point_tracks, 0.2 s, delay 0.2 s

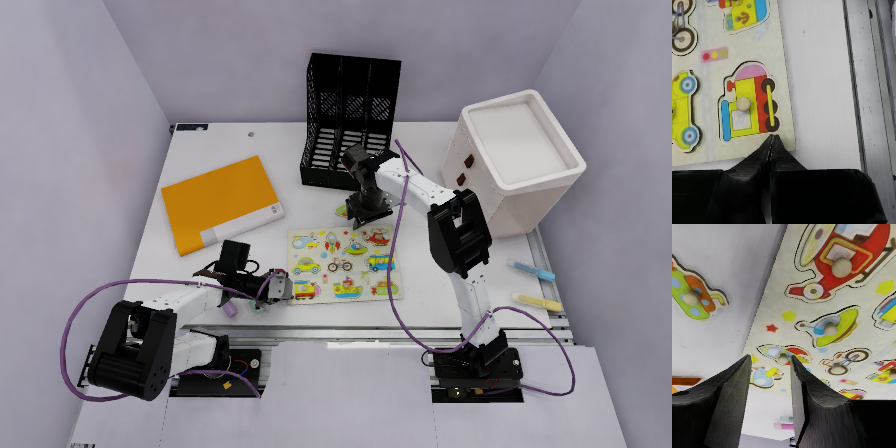R 53 -7 1040, -2 44 90, 38 83 -40, 31. L -117 186 974, 86 23 46, -4 92 -38, 0. Camera 957, -2 -50 -86
0: (358.4, 199.7, 0.932)
1: (351.8, 213.7, 1.050)
2: (359.2, 229.1, 1.030)
10: (245.1, 289.7, 0.919)
11: (290.1, 300.5, 0.970)
12: (290.8, 292.7, 0.978)

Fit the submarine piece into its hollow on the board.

0: (354.6, 183.7, 0.947)
1: (347.9, 190.6, 1.068)
2: (352.4, 207.3, 1.057)
10: (243.6, 291.5, 0.921)
11: (287.6, 302.7, 0.977)
12: (288.2, 295.0, 0.985)
